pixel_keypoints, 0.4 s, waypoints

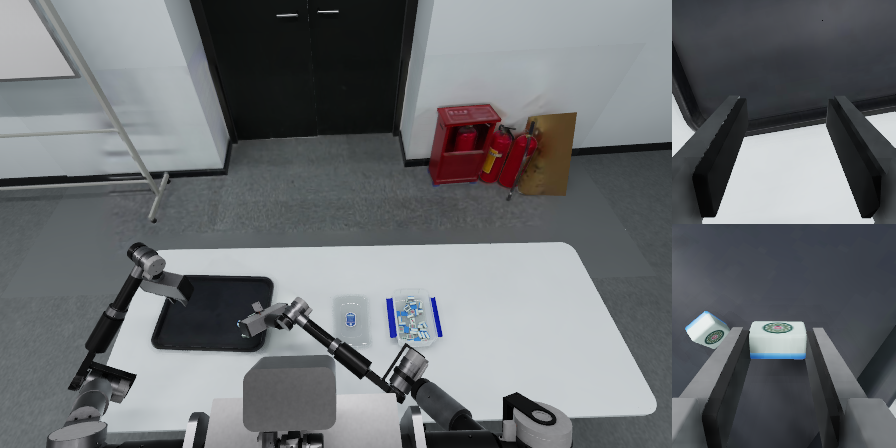R -295 332 1288, -50 15 85, 79 -31 52, 22. L -515 255 1177, 2 62 79, 97 17 -16, 32. Camera 1258, -2 -63 -78

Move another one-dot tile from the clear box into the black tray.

R428642521413642522421636517 L329589500349617500337613499
